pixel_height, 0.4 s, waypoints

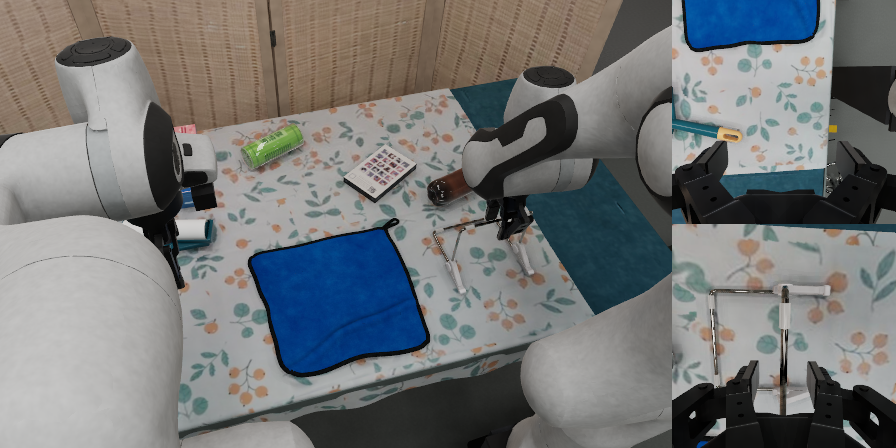R 299 833 671, 0 100 0, 30 0 -95, 40. L -223 655 464, 2 100 -2, 25 -3 -97, 85. Camera 954, 0 78 62, 100 0 0

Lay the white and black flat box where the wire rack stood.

R492186190499493500501
